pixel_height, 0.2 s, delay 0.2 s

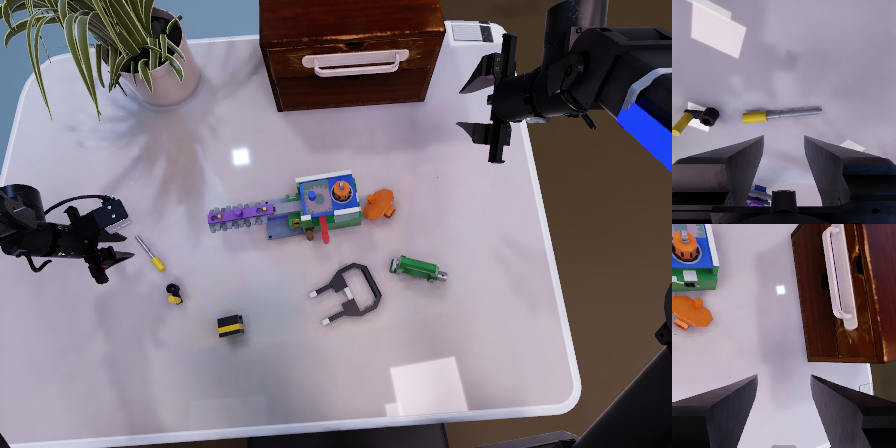R 193 500 352, -38 81 44, 7 -45 89, 46. L -435 691 174, 33 93 14, -57 8 82, 40. Camera 759, -2 95 30, 100 2 0

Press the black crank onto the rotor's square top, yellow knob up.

R475099273507500497499 L145276058508577487501
